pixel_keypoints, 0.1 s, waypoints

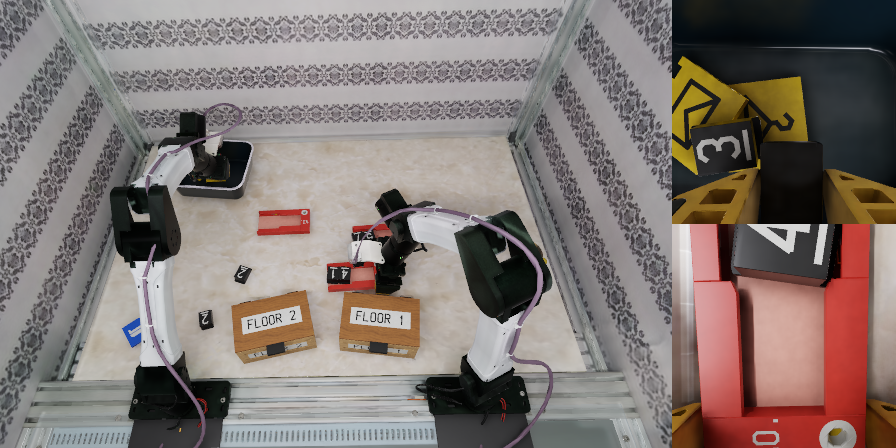R 100 118 975, -31 55 77, -7 -82 56, 70. L -333 -146 1125, 2 6 100, 100 5 -3, 28. Camera 893, -3 -56 -83

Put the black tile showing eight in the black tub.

R562535500543595502539551497 L366409499389423500375422499
